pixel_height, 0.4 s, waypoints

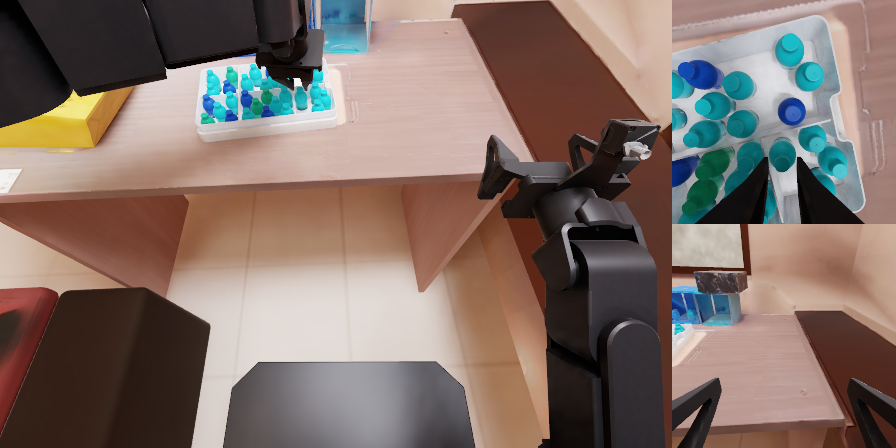R 247 277 274, 2 4 100, 100 -2 -2, 99. L -71 344 495, 3 94 34, 100 0 -8, 22. Base. Camera 400, -1 87 50, 100 1 0

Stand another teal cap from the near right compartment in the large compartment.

R535145123500500500500 L299086051500500500501 B500500500
